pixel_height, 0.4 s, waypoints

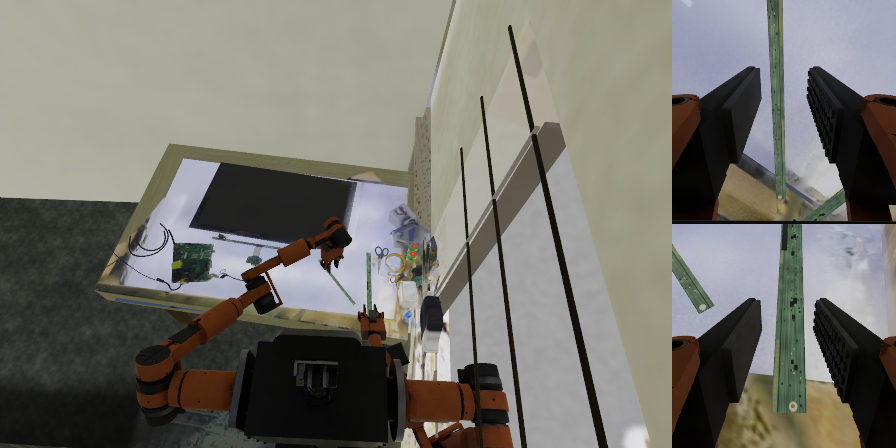R 133 1386 516, 1 65 76, 100 0 -1, 32. L -14 1344 672, 0 100 0, 81 0 58, 29. Camera 1408, 0 84 55, 100 0 0

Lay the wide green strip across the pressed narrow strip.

R370306042508500500502 L332267064501499500501
